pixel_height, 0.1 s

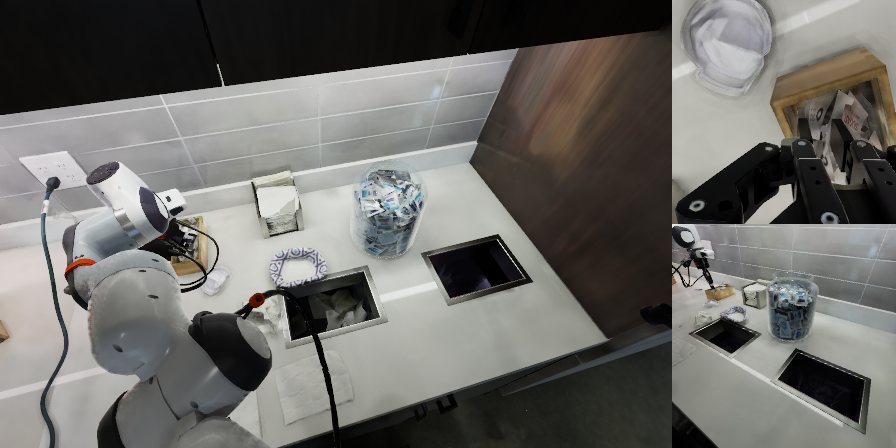R -433 768 494, 9 99 10, -98 8 15, 20. Camera 855, 0 79 61, 100 0 0

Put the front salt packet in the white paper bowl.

R188252080500502501501
